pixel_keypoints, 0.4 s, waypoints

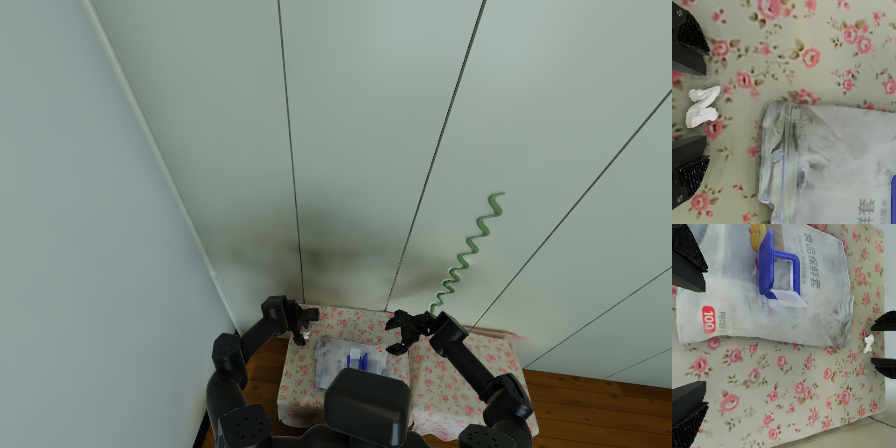R 209 495 1225, -64 50 58, 9 -71 70, 77. L -139 504 1306, 27 69 67, -10 71 -70, 56. Camera 1306, 3 -70 -71

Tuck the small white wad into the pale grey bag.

R570660500549687504548658496 L460646500469669514470661486
